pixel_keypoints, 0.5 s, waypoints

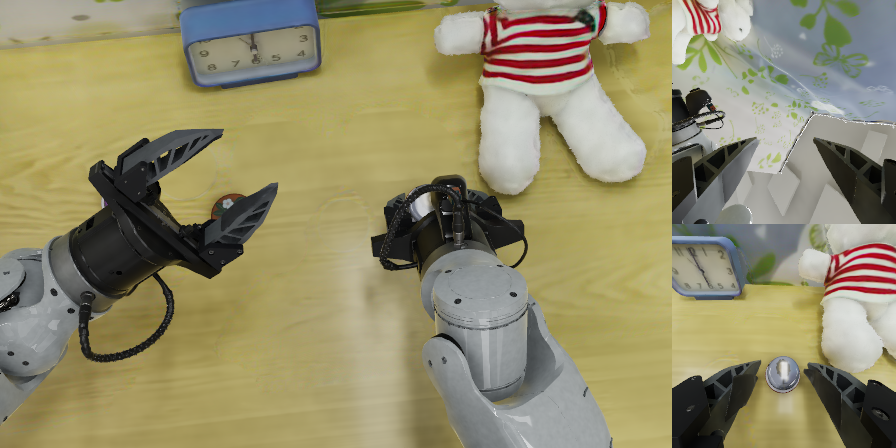R 103 -22 1052, -7 -47 88, 99 -10 3, 57. L -81 -47 824, 79 -51 -33, -60 -57 -56, 65. Camera 1047, 0 -29 -96

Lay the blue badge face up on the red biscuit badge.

R621559466561478469639466470 L299525500367367499438463501
